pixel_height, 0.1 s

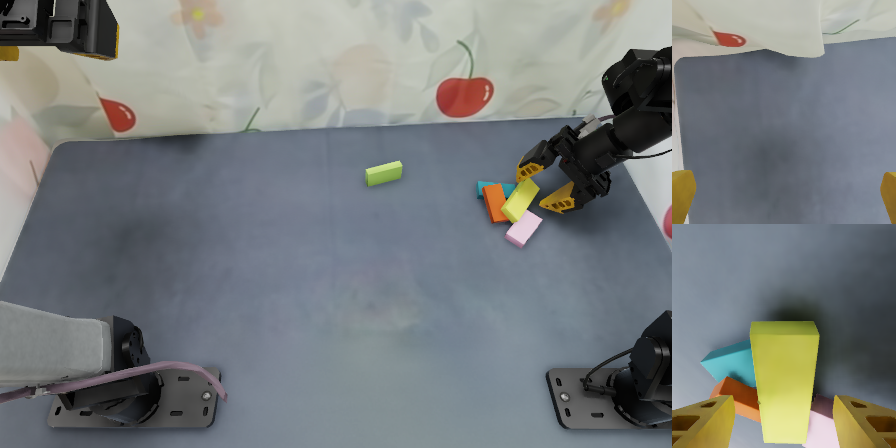R 318 504 406, -47 88 8, 69 42 -59, 48. L -291 241 380, 2 88 48, 100 -1 -2, 94. Camera 542, 0 83 56, 100 0 0

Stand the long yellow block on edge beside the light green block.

R528192027500501501499 L054048302
